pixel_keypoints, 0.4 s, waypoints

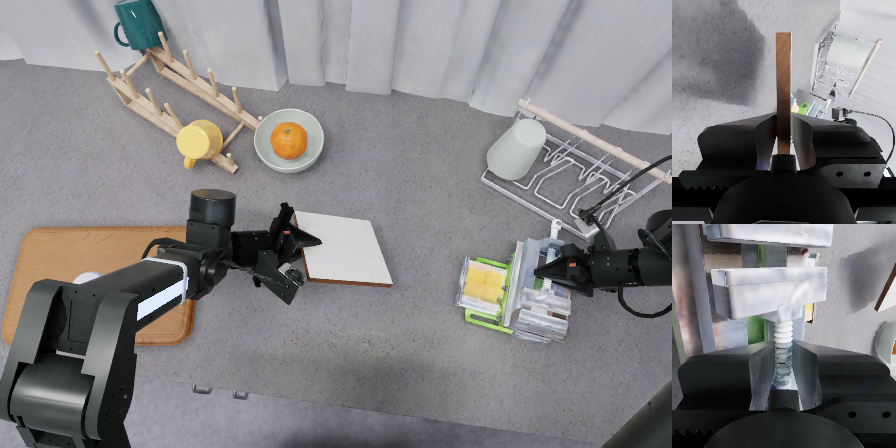R 342 83 804, -66 14 74, -71 -43 -56, 10. L -37 33 802, 84 -4 54, 37 -69 -62, 11. Camera 886, -1 -36 -93

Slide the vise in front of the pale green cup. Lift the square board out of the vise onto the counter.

R801571491722582490717576497 L422533532486521543479528537
